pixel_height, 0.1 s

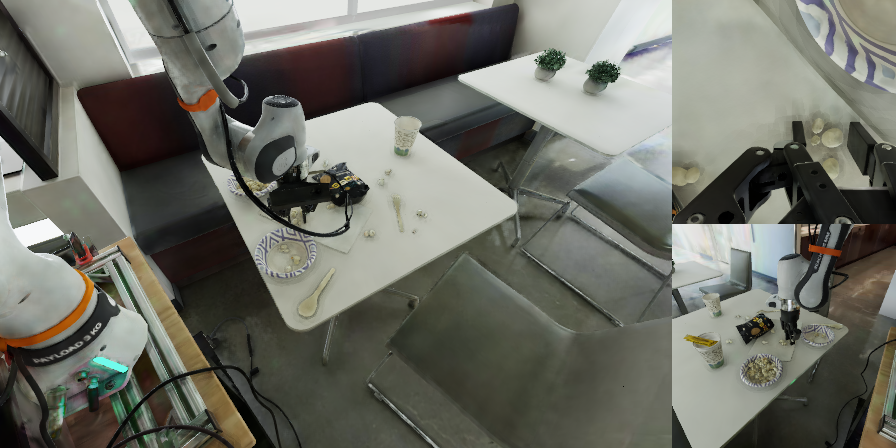R -102 631 566, 0 100 0, -97 0 -25, 38. Camera 646, 1 75 66, 100 -1 0

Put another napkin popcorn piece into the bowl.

R296220016500500500499
